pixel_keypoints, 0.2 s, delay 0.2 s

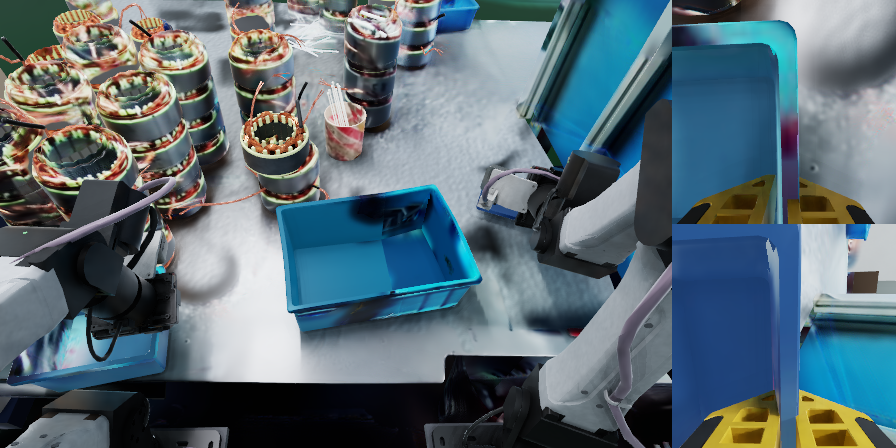R 344 -74 699, 16 -44 88, 16 -87 -47, 2. L -246 125 545, -7 39 92, 98 -13 13, 4. Camera 569, 1 -63 -77

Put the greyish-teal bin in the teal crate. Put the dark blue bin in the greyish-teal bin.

R728466444701433453705419457 L283587441330620452315623453
